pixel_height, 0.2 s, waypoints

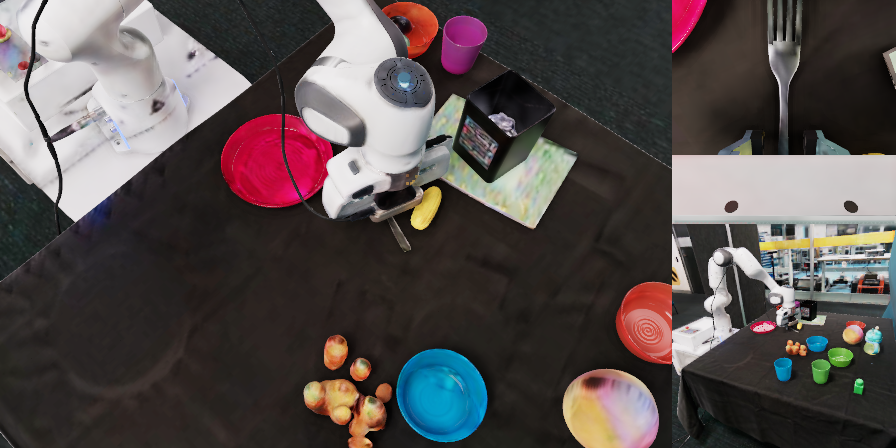R 76 758 433, -1 100 0, 90 1 43, 34. Camera 775, 0 89 46, 100 0 0

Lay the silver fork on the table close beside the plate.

R383203011500499499492
